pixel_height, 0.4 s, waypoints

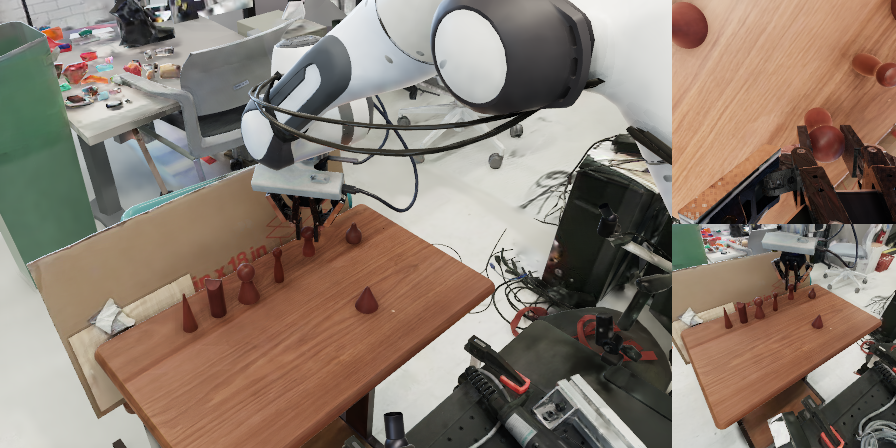R -49 635 818, 1 100 1, -98 1 18, 28. Camera 713, 0 60 80, 100 0 0

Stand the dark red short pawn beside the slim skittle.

R304241060499505501473
